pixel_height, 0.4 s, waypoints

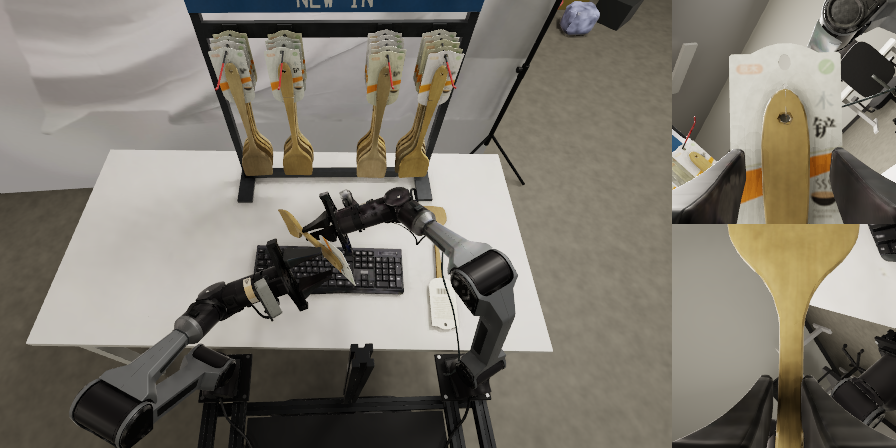R -61 766 431, -93 34 -15, 37 77 -52, 15. L -28 661 300, 93 -25 26, 35 77 -53, 50. Camera 1016, 0 86 51, 100 0 0

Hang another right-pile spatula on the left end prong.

R310233250500500500485 L328261360502502498501
